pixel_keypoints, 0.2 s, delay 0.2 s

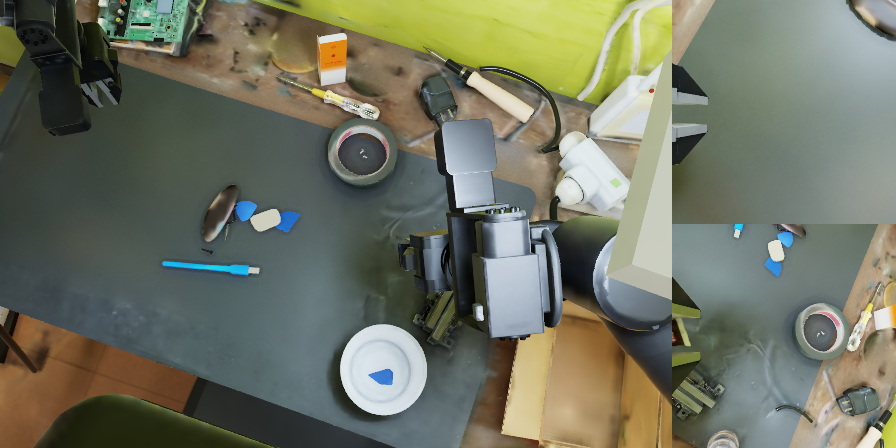R 100 29 684, -16 -4 99, 98 -11 16, 26. L -323 -183 849, 0 27 96, -98 20 -5, 15. Camera 873, 0 -27 -96

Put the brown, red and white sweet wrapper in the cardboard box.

R681598491628586497646584490 L234234500256309500285302500
